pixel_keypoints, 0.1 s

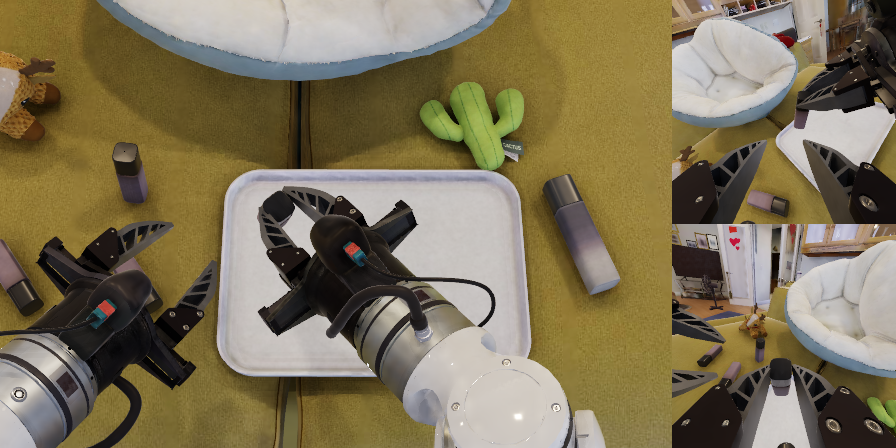R -46 -8 824, -57 -54 62, 77 -61 19, 26. L -131 26 805, 47 -50 72, 72 69 1, 44. Camera 895, 0 -44 -90

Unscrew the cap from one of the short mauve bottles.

R512611500413508498441474495 L260674506382593505326507505
